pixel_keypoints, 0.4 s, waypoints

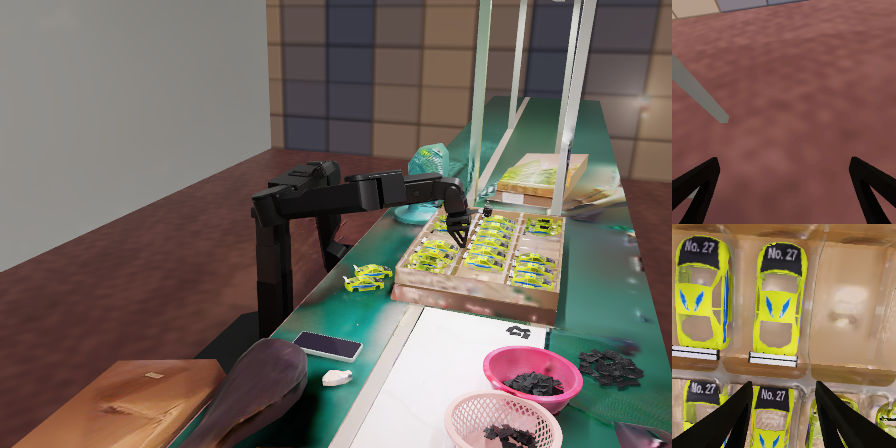R 393 54 1828, 24 93 28, -28 34 -90, 47. L 431 268 2308, 82 58 -3, -34 44 -83, 99. Base. Camera 815, 0 -94 -34

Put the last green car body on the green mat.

R628473497637521499634534495 L585576500 B500500500
